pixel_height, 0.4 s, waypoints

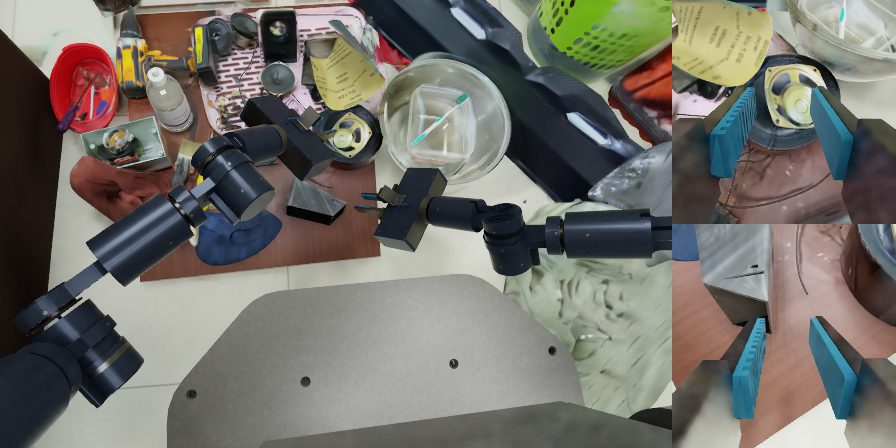R 150 893 254, -62 74 28, 46 6 88, 25. L 58 808 381, 56 67 49, 68 -4 -73, 32. Camera 974, 10 97 22, 99 -10 0

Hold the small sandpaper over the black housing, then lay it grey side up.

R358212068498501501501 L324127166500500500498
